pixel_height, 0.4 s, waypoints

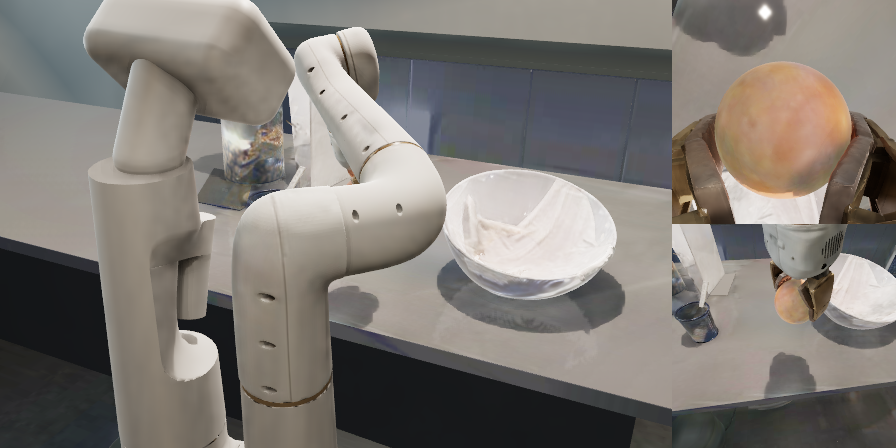R 58 462 1141, 19 95 23, -17 -20 96, 79. Camera 645, 0 40 92, 100 0 0

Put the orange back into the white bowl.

R458196188501501500460
